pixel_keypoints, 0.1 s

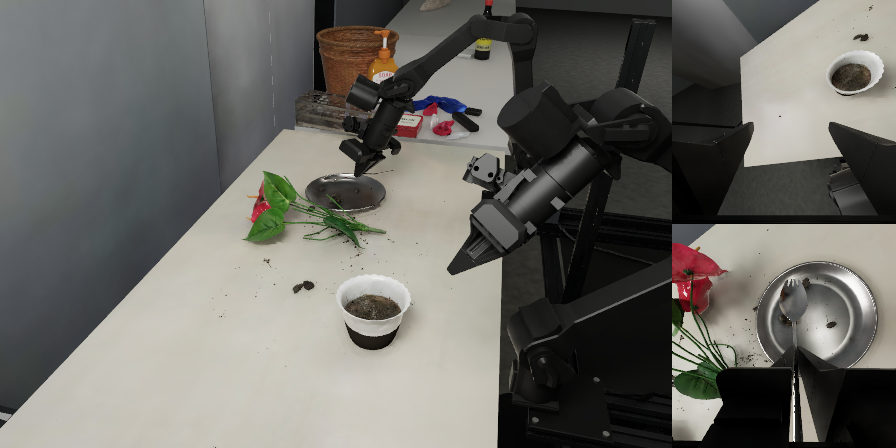R 54 -122 1342, -40 76 50, 58 -21 79, 3. L 161 48 702, -66 68 31, 40 -3 92, 86. Camera 669, 0 -86 -51

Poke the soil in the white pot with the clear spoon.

R545366506520428510523426506 L702458500
